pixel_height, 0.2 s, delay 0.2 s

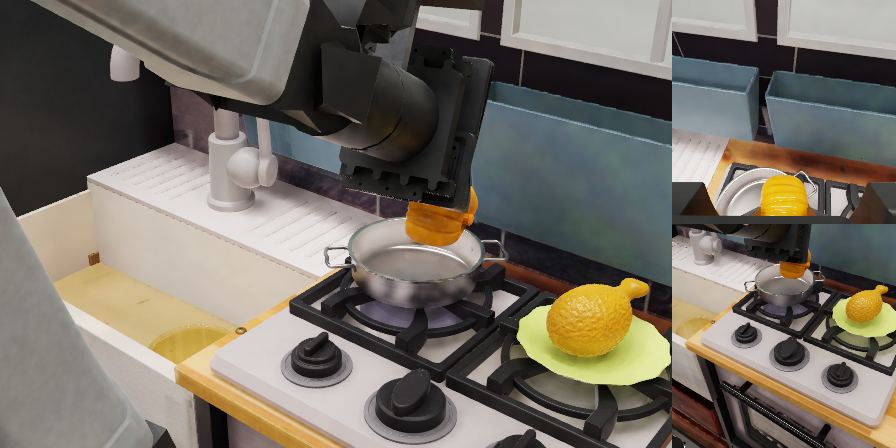R 73 291 599, 46 47 75, 86 -5 -50, 37. Camera 398, 0 46 89, 100 0 0

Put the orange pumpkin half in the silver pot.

R420200095495496509463
